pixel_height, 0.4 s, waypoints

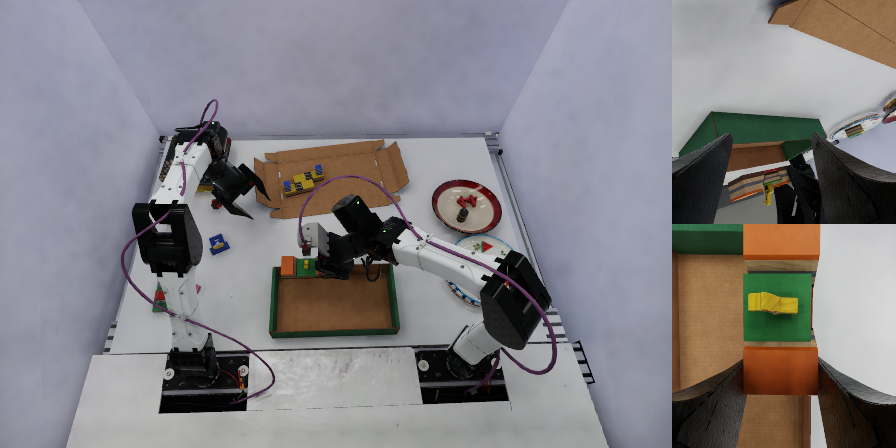R -25 827 375, -73 69 0, -4 -4 100, 48. L -208 828 552, 40 92 4, 68 -32 66, 64. Camera 953, 0 86 51, 100 -1 0

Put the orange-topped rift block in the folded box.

R320278106498500499456 L268190130546549481501
